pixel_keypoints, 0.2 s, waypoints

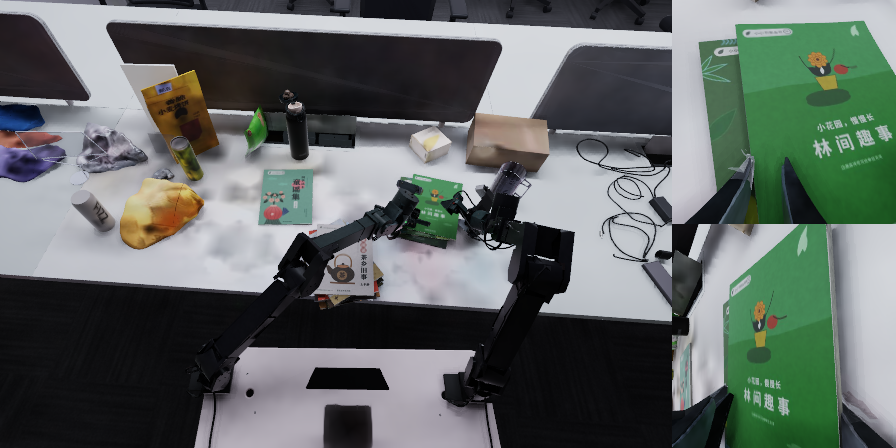R 349 -34 1139, -47 -24 85, 65 56 51, 85. L 224 -40 1160, 43 -23 87, 88 33 -35, 22. Camera 978, 1 -54 -84

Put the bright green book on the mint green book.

R645497500604466497623499502 L563497496581489497571483495
